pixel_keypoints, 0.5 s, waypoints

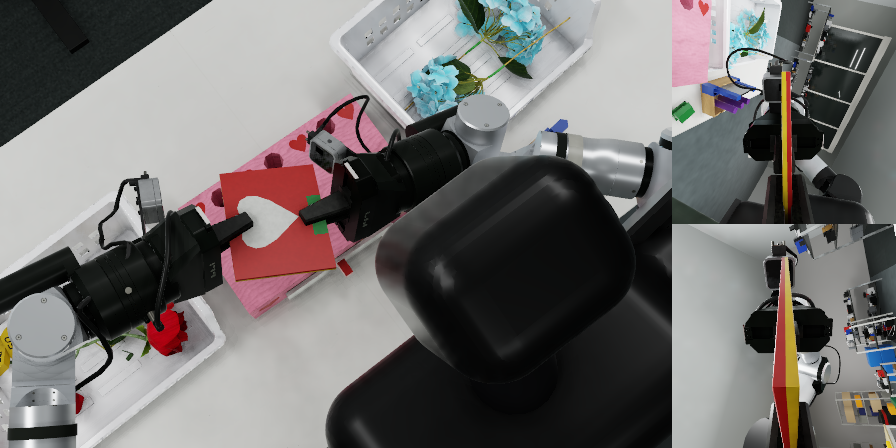R -31 -5 977, -86 37 -34, -9 55 83, 5. L -111 5 962, 81 -44 38, 9 -55 -83, 5. Camera 1354, 0 -19 -98

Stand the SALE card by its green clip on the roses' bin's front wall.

R559440499477459468472526528 L315579502406501504406514500
